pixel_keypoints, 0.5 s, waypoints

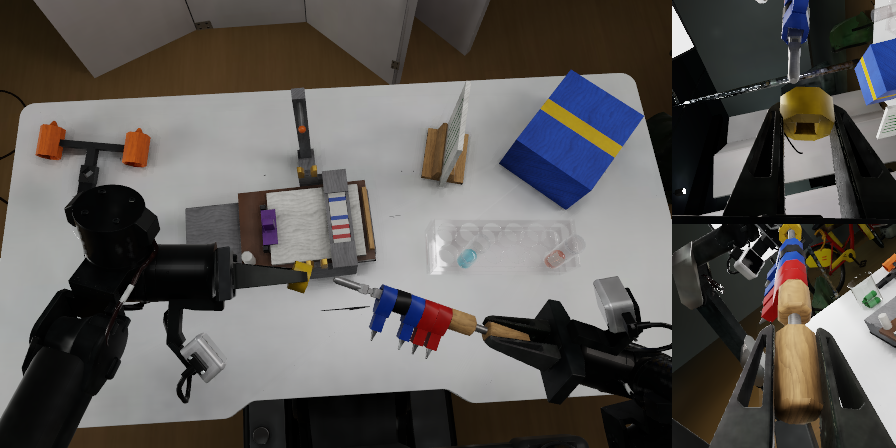R 173 117 564, -95 -29 -10, 10 -59 80, 22. L -43 54 543, 99 3 14, -14 11 98, 30. Camera 895, 0 -30 -95

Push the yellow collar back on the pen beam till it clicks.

R758704500660671516657651485 L360566488477573467480573520
